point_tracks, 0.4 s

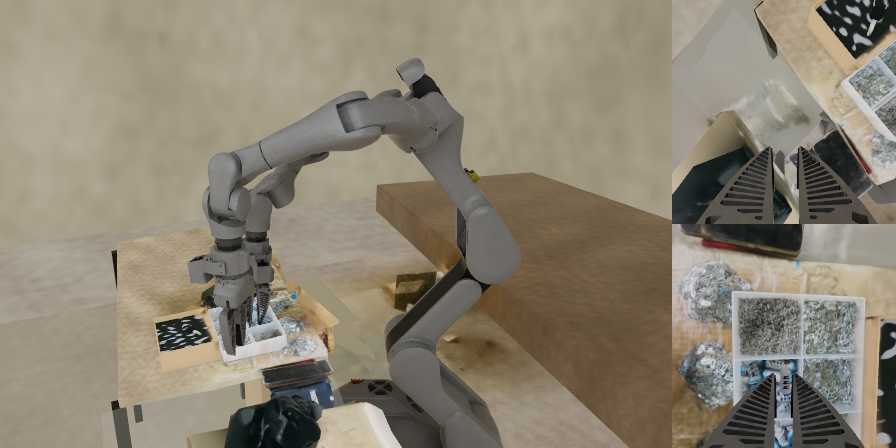R -227 268 1647, -6 96 29, -93 5 -36, 20. L -226 270 1326, 0 94 34, 32 -33 89, 32. Base. Camera 855, 0 -94 -34
0: (255.4, 280.2, 1.613)
1: (261.5, 319.5, 1.654)
2: (247.4, 321.0, 1.640)
10: (232.1, 296.5, 1.285)
11: (240.7, 338.7, 1.349)
12: (229.9, 350.4, 1.303)
base: (0.000, 0.000, 0.000)

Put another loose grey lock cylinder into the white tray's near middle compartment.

0: (255.7, 279.2, 1.611)
1: (261.6, 318.6, 1.652)
2: (247.8, 320.1, 1.638)
10: (232.1, 296.5, 1.285)
11: (240.7, 338.6, 1.350)
12: (229.8, 350.5, 1.303)
